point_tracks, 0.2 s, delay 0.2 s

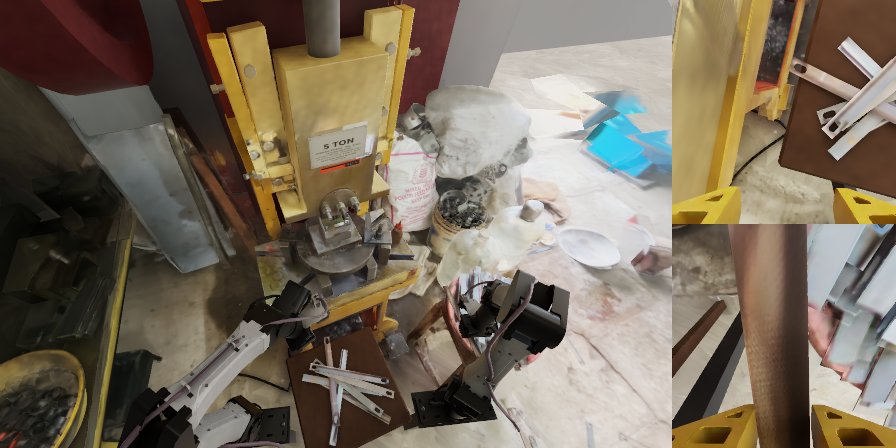R 460 379 924, -2 70 71, 100 -3 6, 22. L -95 307 781, 22 43 88, 56 68 -47, 39. Camera 1603, -3 -64 -77
0: (484.0, 318.4, 0.838)
1: (463.6, 334.3, 0.923)
2: (475.3, 333.6, 0.925)
10: (287.8, 325.3, 0.676)
11: (308.5, 338.2, 0.768)
12: (298.3, 320.6, 0.795)

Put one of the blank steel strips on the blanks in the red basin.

0: (494.5, 308.6, 0.881)
1: (477.0, 322.5, 0.972)
2: (482.8, 323.6, 0.969)
10: (305.2, 339.6, 0.701)
11: (320.9, 353.4, 0.789)
12: (315.8, 333.3, 0.818)
